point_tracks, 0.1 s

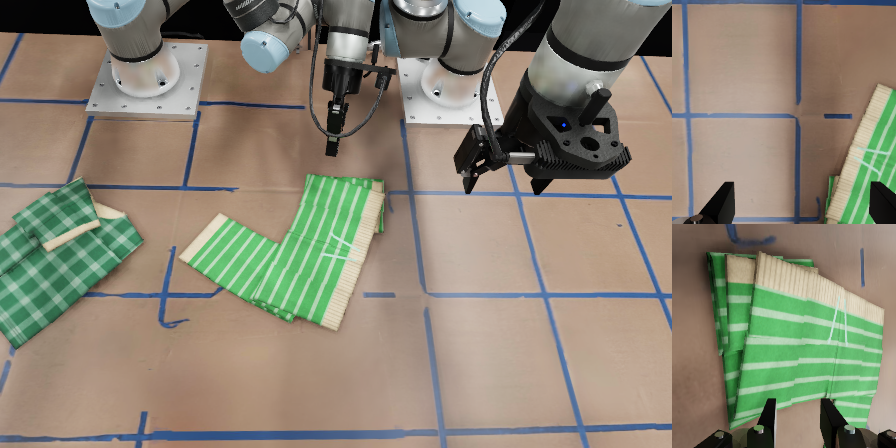R -8 -150 909, -14 94 31, -7 31 -95, 32. L 215 -45 589, -7 55 84, -100 -1 -7, 88. Camera 810, 7 -50 -86
0: (340.9, 89.2, 0.871)
1: (333.0, 148.4, 0.933)
2: (331.2, 152.2, 0.884)
10: (540.1, 123.2, 0.489)
11: (459.5, 189.5, 0.585)
12: (538.7, 190.6, 0.593)

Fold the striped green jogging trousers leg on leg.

0: (341.2, 84.6, 0.865)
1: (333.2, 144.5, 0.927)
2: (331.3, 148.1, 0.878)
